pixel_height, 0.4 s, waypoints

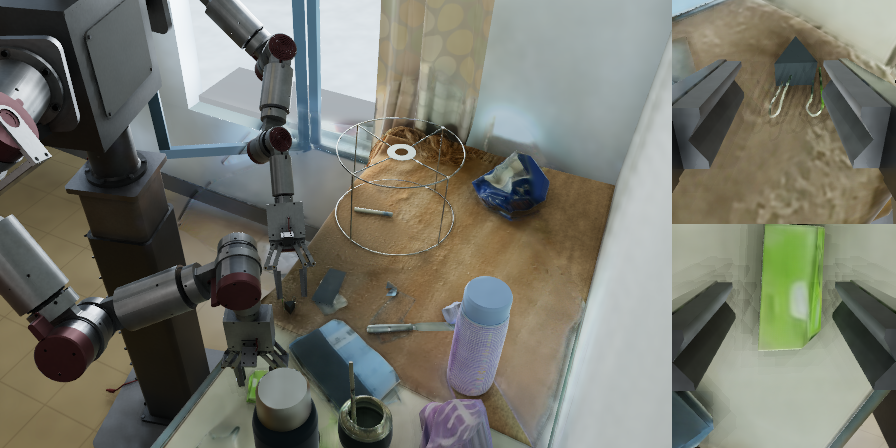R -151 1015 720, 1 100 1, -100 1 2, 52. L -97 1007 941, 10 66 -74, -99 0 -13, 41. Camera 1041, 0 65 76, 100 0 0

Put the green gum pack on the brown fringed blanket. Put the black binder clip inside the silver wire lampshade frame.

R258383016499500501501 L291298030500500501501
